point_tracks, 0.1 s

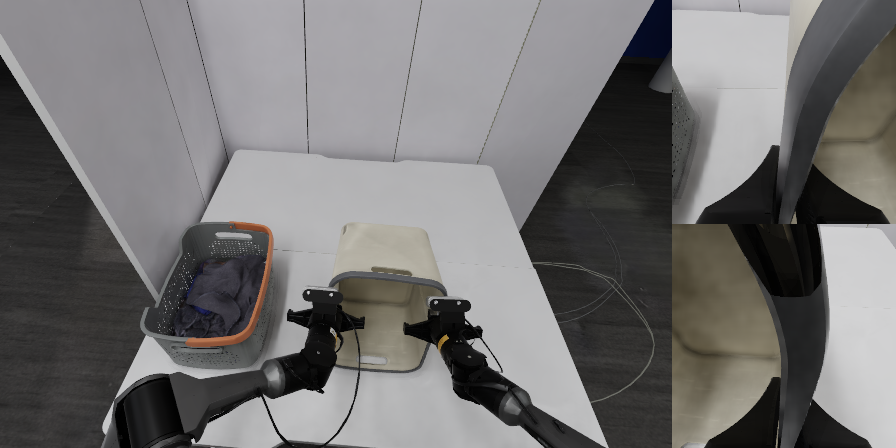R 227 211 812, -1 -20 98, 100 5 2, 5. L -13 182 809, 10 -28 95, 99 8 -9, 7. Camera 938, 3 -70 -71
0: (450.3, 342.0, 0.694)
1: (427.9, 314.2, 0.811)
2: (438.8, 314.7, 0.812)
10: (323.1, 331.8, 0.695)
11: (336.1, 302.7, 0.808)
12: (324.5, 301.6, 0.811)

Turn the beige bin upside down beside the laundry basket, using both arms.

0: (451.3, 343.2, 0.685)
1: (428.5, 313.3, 0.802)
2: (438.3, 314.1, 0.803)
10: (322.0, 335.1, 0.685)
11: (335.0, 305.4, 0.798)
12: (324.7, 304.5, 0.801)
